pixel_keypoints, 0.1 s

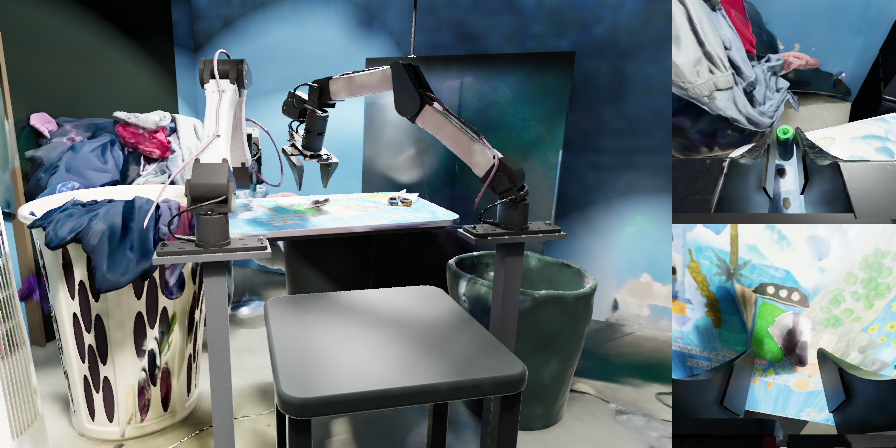R -67 -109 1359, -20 83 52, 87 -9 49, 73. L -240 -141 1438, -3 -27 96, 100 0 3, 20. Camera 286, 0 -97 -24

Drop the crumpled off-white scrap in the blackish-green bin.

R482389504458450502491448504 L411439500420427500414427500
